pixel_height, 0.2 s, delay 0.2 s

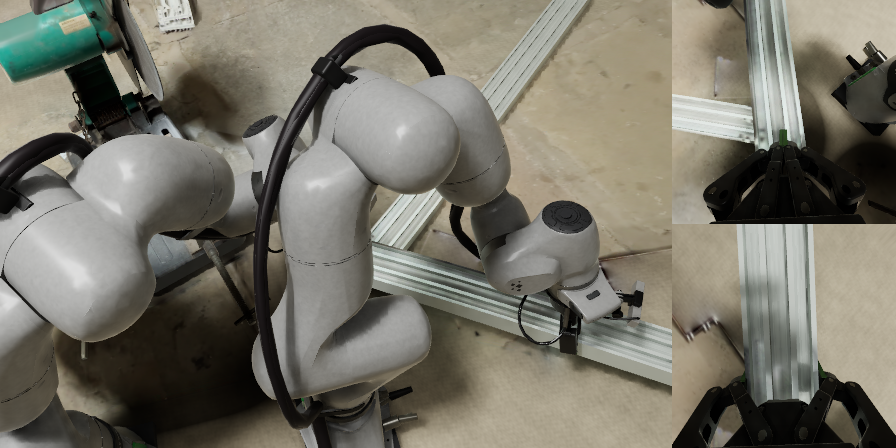R 458 1010 383, 34 93 -17, -36 -4 -93, 89. L 35 983 538, 47 85 -24, -42 -2 -91, 0. Camera 1107, 0 85 53, 100 0 0

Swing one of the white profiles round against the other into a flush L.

R561361096503515501460 L352254126499512497500
